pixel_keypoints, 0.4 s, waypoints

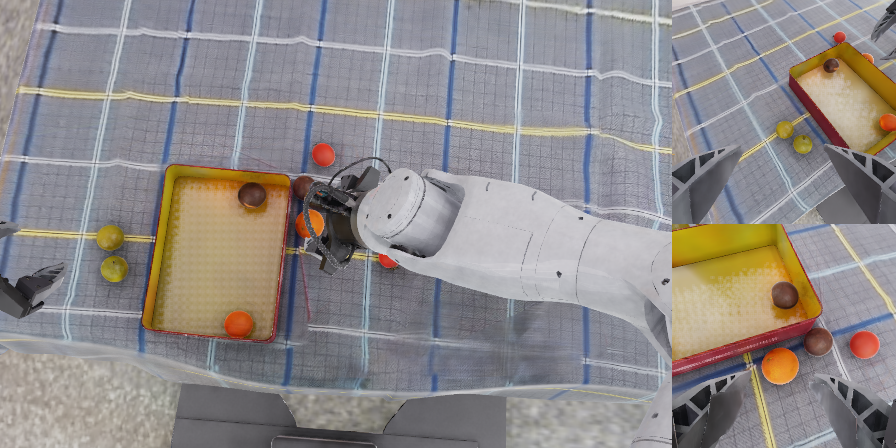R -17 -2 1008, -45 0 89, 43 -88 22, 59. L -368 31 883, 35 -24 91, 80 59 -15, 75. Camera 1035, 0 -25 -97

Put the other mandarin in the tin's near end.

R514499546464533542486467541 L131584500229571501174506500
